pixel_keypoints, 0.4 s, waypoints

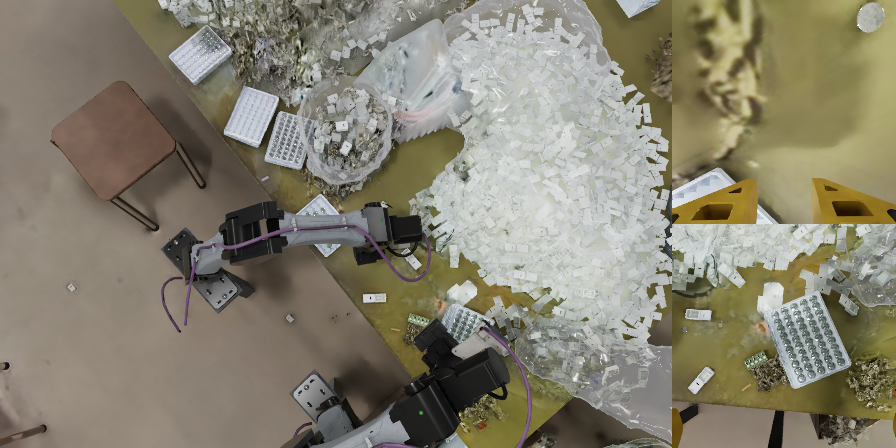R 223 225 1012, 36 -19 91, 69 71 -13, 93. L 67 51 1326, -4 18 98, 17 97 -17, 20. Camera 1357, 0 -19 -98

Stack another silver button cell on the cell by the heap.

R611731500 L497493497503516498501495496
